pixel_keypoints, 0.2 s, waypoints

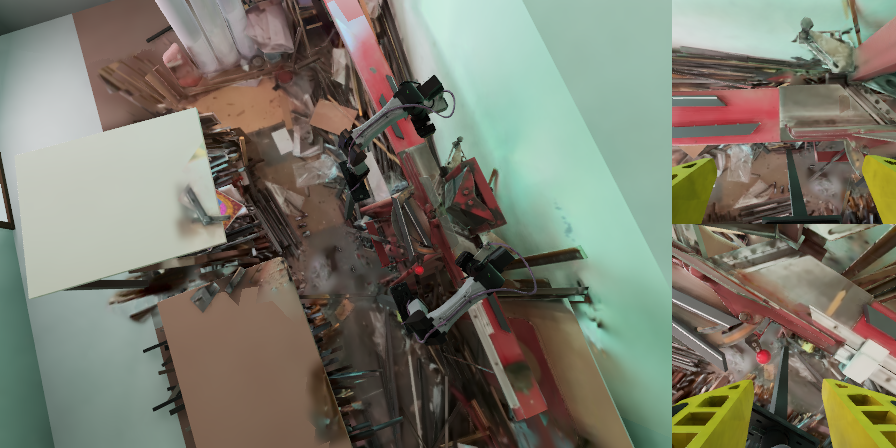R 489 146 1157, 15 -6 99, 80 60 -9, 45. L 330 -396 1193, 43 2 90, 36 91 -19, 94. Camera 1397, 0 -18 -98

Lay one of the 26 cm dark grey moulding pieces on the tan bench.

R631561514614547513626556515
